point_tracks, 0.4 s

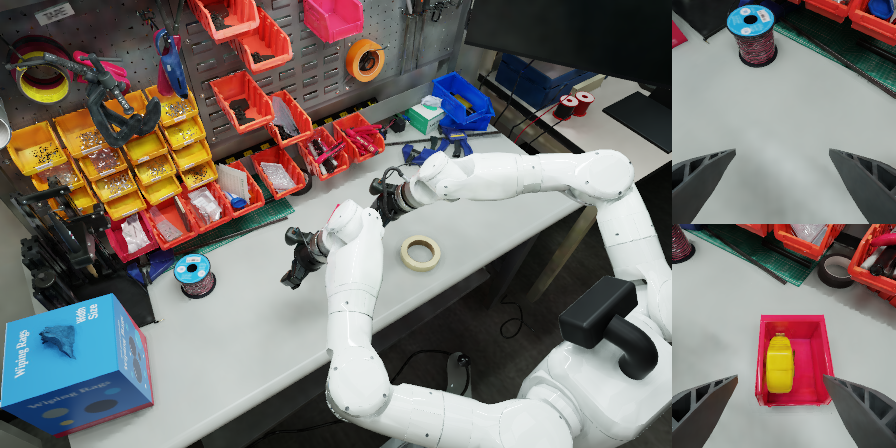R 89 -13 1249, -55 30 78, 40 -72 57, 75. L -112 110 1162, -53 34 77, 37 -73 58, 81. Camera 1125, 1 -61 -79
0: (398.0, 204.4, 1.156)
1: (362.3, 232.1, 1.222)
2: (375.0, 207.0, 1.276)
10: (315.4, 253.7, 1.070)
11: (299.9, 252.4, 1.192)
12: (282.9, 284.0, 1.133)

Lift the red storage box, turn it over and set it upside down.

0: (389.2, 210.5, 1.184)
1: (356.4, 234.7, 1.256)
2: (366.3, 215.0, 1.298)
10: (315.3, 253.7, 1.070)
11: (299.8, 252.3, 1.192)
12: (282.8, 283.9, 1.133)
